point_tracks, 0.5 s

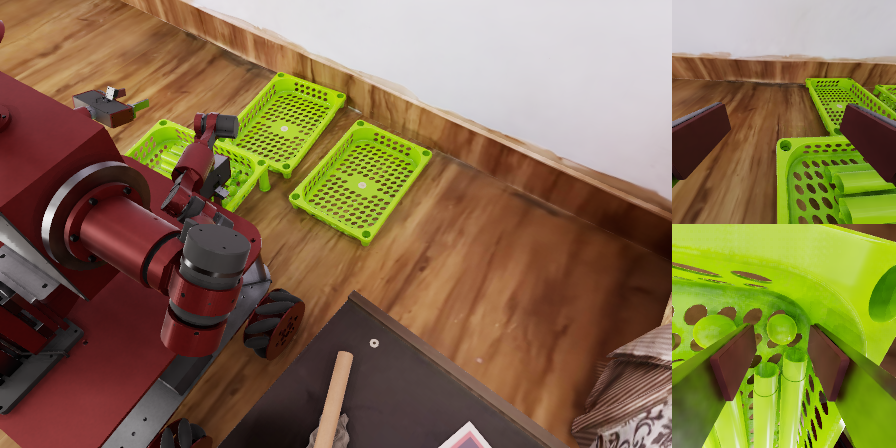R -368 -46 1396, -6 74 67, -37 61 -70, 42. L -626 -389 1433, 49 -47 73, 86 42 -30, 92. Camera 1229, 0 -57 -82
0: (208.7, 176.4, 1.316)
1: (219.4, 202.7, 1.418)
2: (207.9, 214.7, 1.374)
10: (99.8, 109.6, 1.345)
11: (146.6, 104.4, 1.416)
12: (120.3, 92.2, 1.450)

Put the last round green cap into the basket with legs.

0: (197.9, 145.4, 1.246)
1: (209.9, 175.7, 1.348)
2: (197.7, 187.3, 1.304)
